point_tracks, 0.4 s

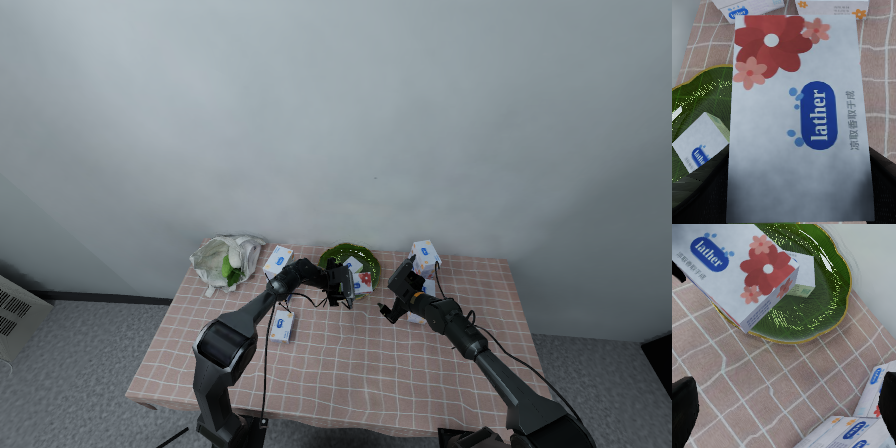R 167 201 823, -31 2 95, 65 -72 23, 99. L 35 194 889, 61 31 73, 6 90 -43, 59. Camera 962, 1 -65 -76
0: (416.4, 302.2, 0.709)
1: (380.3, 308.2, 0.810)
2: (404.9, 276.8, 0.837)
10: (322.5, 278.8, 0.801)
11: (347.9, 297.7, 0.872)
12: (345.9, 272.8, 0.906)

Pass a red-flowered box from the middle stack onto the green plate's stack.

0: (424.7, 306.6, 0.705)
1: (388.2, 306.2, 0.814)
2: (421.8, 284.9, 0.832)
10: (325.1, 280.0, 0.816)
11: (348.7, 289.1, 0.902)
12: (345.1, 278.1, 0.920)
